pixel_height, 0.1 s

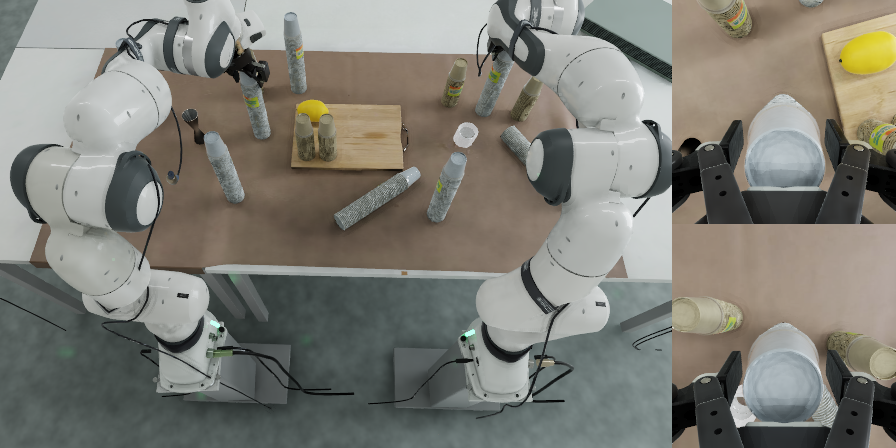R 455 906 951, 1 97 26, 100 0 -3, 67. L -239 909 873, 8 97 24, 96 -1 -29, 65. Camera 1130, -1 90 44, 100 1 0

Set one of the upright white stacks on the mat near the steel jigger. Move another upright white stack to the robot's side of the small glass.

R506057223500501500486 L249082222501499501488
